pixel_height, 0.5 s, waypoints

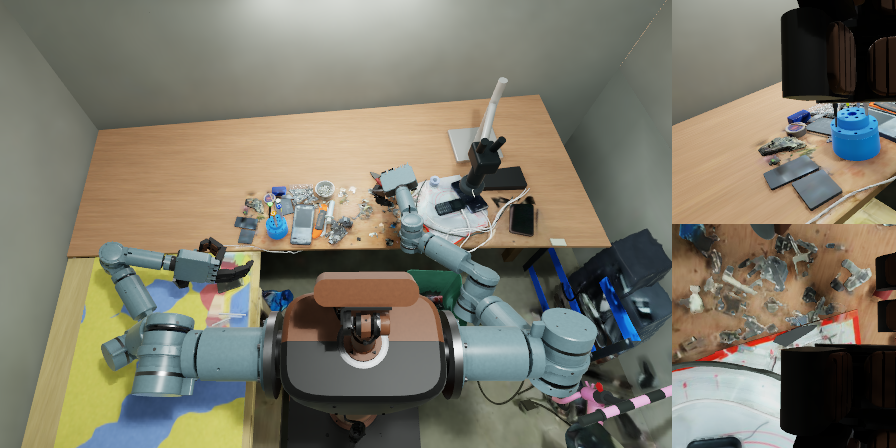R 179 1195 789, 23 94 -23, -30 -16 -94, 61, tips -74 -68 112, -88 -140 119, -65 -153 116, -14 -82 62, 5 -92 53. L -387 1127 548, -3 35 94, 100 1 3, 147, tips -81 47 121, -118 210 87, -92 222 82, -12 82 61, 8 92 53. Camera 1255, -1 87 50, 100 2 0

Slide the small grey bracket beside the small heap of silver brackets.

R394203045500506500536t498510506i486475497m488476496r500500500l500500500 L215252128
